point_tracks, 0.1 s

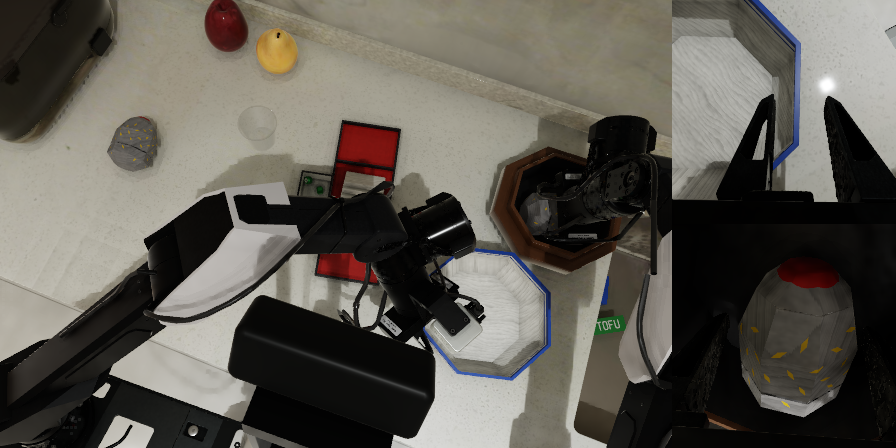R 352 -18 774, 0 11 99, 0 99 -11, 80. L 138 157 653, 44 73 52, -78 60 -18, 29. Camera 781, 1 -28 -96
0: (594.2, 201.1, 0.654)
1: (552.9, 182.3, 0.779)
2: (556.1, 243.8, 0.768)
10: (405.6, 280.4, 0.590)
11: (424.1, 351.2, 0.648)
12: (451.0, 327.8, 0.658)

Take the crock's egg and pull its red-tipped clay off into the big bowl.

0: (592.4, 201.5, 0.657)
1: (552.5, 191.5, 0.780)
2: (555.0, 235.6, 0.772)
10: (405.7, 280.4, 0.590)
11: (424.1, 351.3, 0.648)
12: (451.2, 327.7, 0.657)
